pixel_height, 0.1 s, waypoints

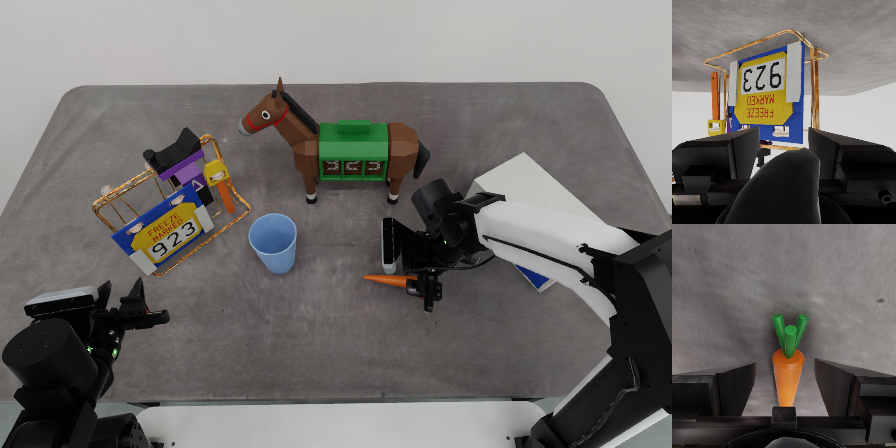R 140 674 292, -24 97 4, -14 0 -99, 50. L -322 555 229, -12 40 91, -99 1 -13, 43. Camera 695, 0 85 52, 100 0 0

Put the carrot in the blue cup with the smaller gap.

R412281017499500499457 L123286140500499500499
